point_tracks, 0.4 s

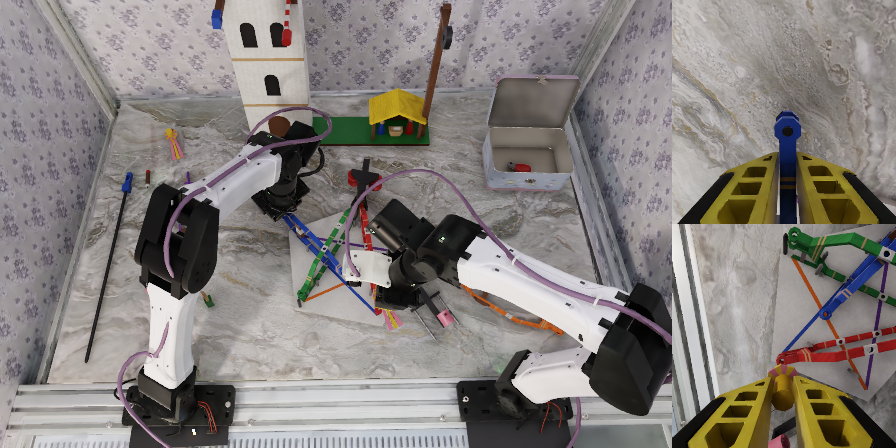R 81 122 873, -33 42 85, 10 -87 48, 14. L -119 -31 1052, -12 34 93, 74 -60 31, 10. Camera 953, -2 -49 -87
0: (412.8, 269.6, 0.772)
1: (381.4, 302.0, 0.865)
2: (382.4, 284.0, 0.881)
10: (281.3, 186.7, 0.940)
11: (285.9, 205.5, 1.056)
12: (275.1, 213.7, 1.047)

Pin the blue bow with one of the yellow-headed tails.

0: (412.6, 269.7, 0.772)
1: (381.4, 298.4, 0.868)
2: (382.0, 287.8, 0.878)
10: (289.4, 194.5, 0.935)
11: (291.6, 214.7, 1.050)
12: (284.4, 220.3, 1.043)
